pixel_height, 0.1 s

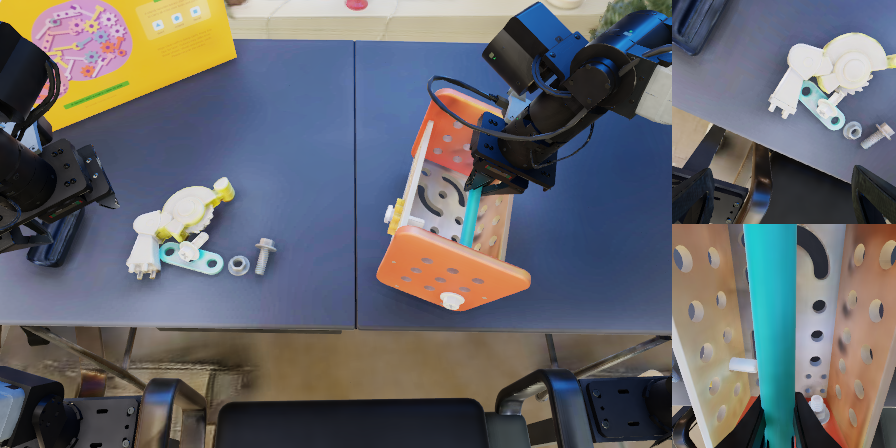R 192 520 344, -28 96 6, 91 29 -29, 15. L -294 479 269, 4 99 16, 86 -12 50, 80. Camera 670, 1 88 48, 100 -1 0

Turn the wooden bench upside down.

R480184175503458496485 L077216191500500500499
